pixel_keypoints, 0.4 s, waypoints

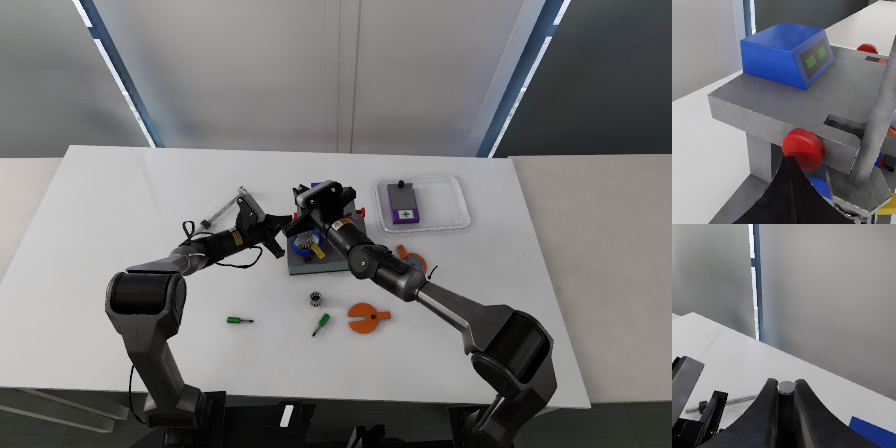R -72 -64 821, -58 -57 58, 81 -49 33, 10. L -115 -10 958, 79 -33 53, 58 69 -44, 0. Camera 960, 1 -55 -84

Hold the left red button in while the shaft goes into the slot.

R499491509461445509469438505
